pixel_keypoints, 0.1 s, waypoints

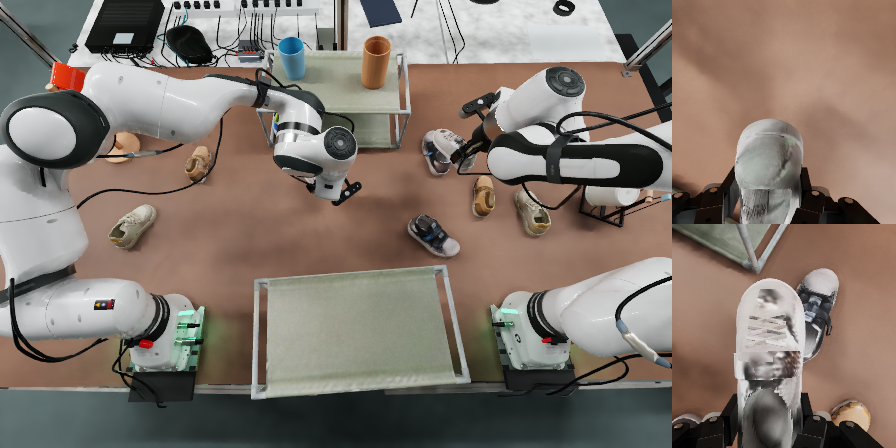R 366 -199 860, -10 14 99, 87 -46 15, 50. L -37 -129 943, -13 11 99, -80 58 -17, 49. Camera 932, -1 -35 -94

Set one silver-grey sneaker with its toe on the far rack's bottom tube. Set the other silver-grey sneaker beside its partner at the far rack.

R631401459604426468612419461 L482406524478417528487414517
